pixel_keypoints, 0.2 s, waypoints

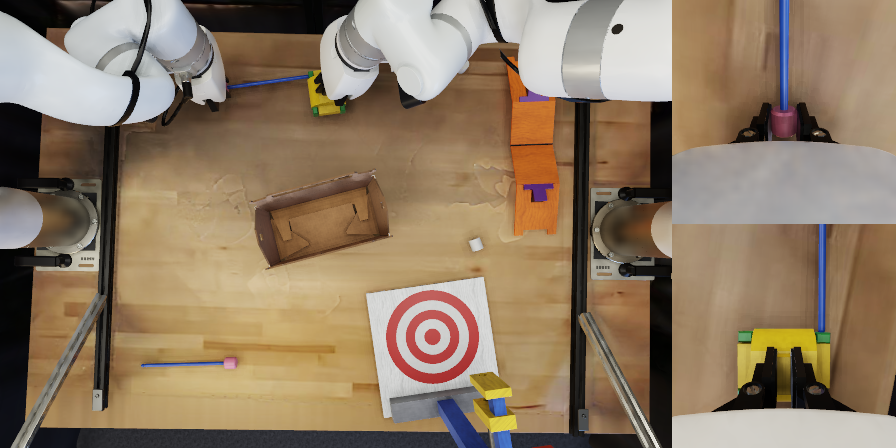R -21 -253 795, -35 6 94, -14 -99 2, 10. L -220 -259 836, 4 2 100, 14 99 -3, 21. Camera 860, 0 -3 -100

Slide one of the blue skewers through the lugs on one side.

R513251500490301500488284500 L373259500394303501393289500
